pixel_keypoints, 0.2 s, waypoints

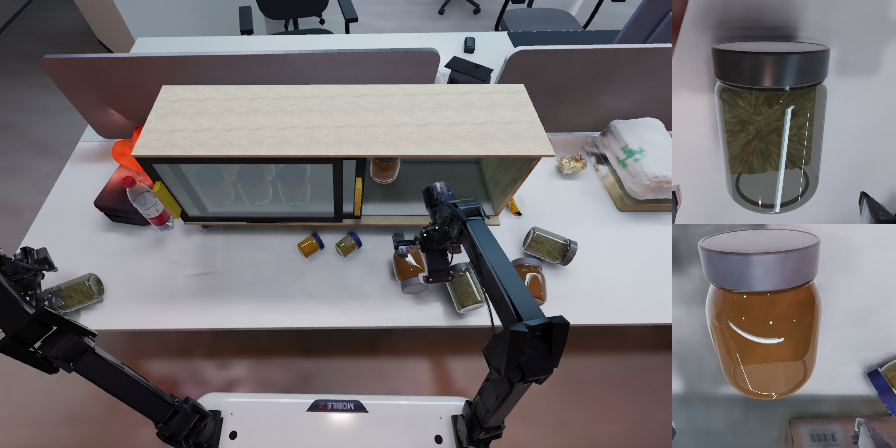R 210 67 836, -12 36 93, -99 6 -15, 88. L -704 156 819, -11 38 92, -42 -85 30, 88. Camera 891, -1 -52 -85

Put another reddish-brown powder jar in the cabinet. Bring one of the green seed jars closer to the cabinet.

R599524511603549504561555505 L186578501220565503227627498
